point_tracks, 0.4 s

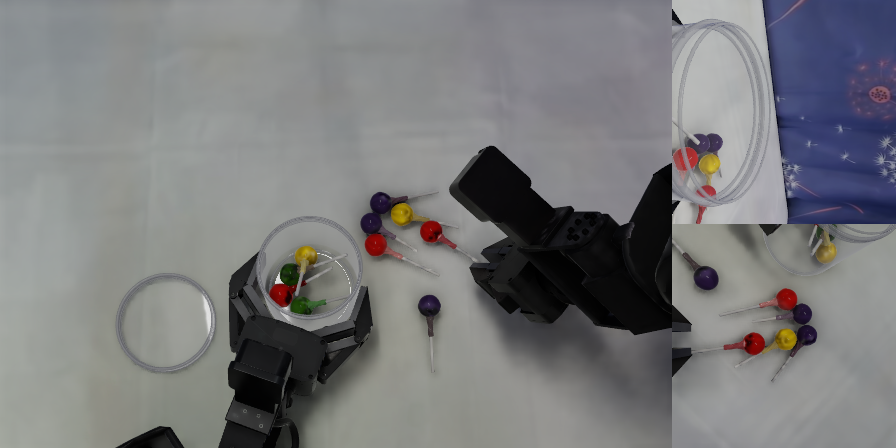R 153 42 821, -29 4 96, 62 -75 22, 12. L -20 43 834, 32 -84 44, 94 32 -9, 99. Camera 862, 0 -29 -96
0: (558.8, 268.7, 0.706)
1: (482.8, 279.7, 0.818)
2: (502.1, 254.4, 0.825)
10: (272.8, 378.1, 0.782)
11: (372.4, 286.1, 0.829)
12: (259.8, 247.9, 0.839)

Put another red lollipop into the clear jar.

0: (567.1, 252.7, 0.710)
1: (491.1, 273.2, 0.820)
2: (507.9, 245.8, 0.828)
10: (272.7, 378.0, 0.782)
11: (363.2, 282.8, 0.829)
12: (268.7, 250.8, 0.839)
